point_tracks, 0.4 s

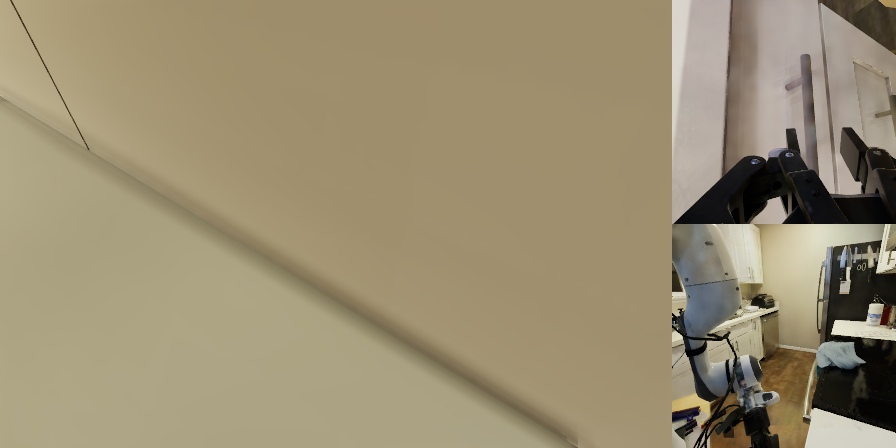R -376 319 1452, -85 47 22, 38 26 89, 36. Camera 1119, 0 -75 -66
0: (267.9, 289.1, 1.425)
1: (239.9, 301.3, 1.427)
2: (248.2, 302.2, 1.477)

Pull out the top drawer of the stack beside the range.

0: (256.4, 304.2, 1.446)
1: (227.1, 311.5, 1.447)
2: (235.1, 312.9, 1.496)
